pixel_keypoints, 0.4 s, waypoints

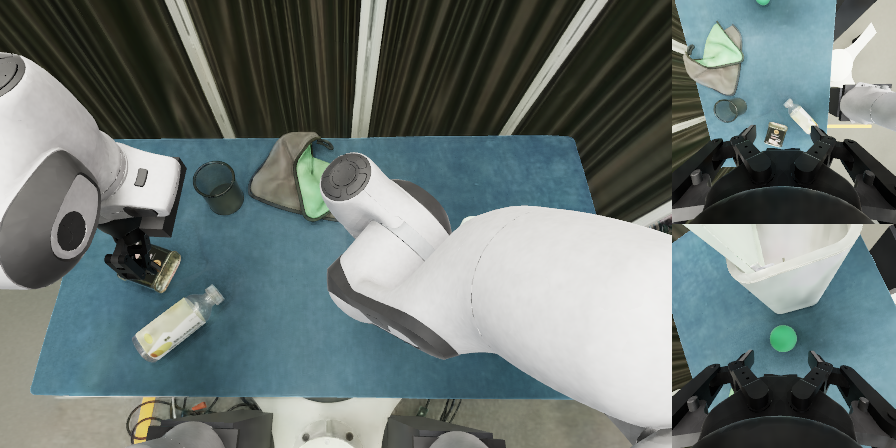R 111 43 796, 30 31 90, -38 91 -19, 85. L -259 21 595, 1 39 92, -5 92 -39, 85. Camera 869, 0 -39 -92

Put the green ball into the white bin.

R544509500567498501547575499
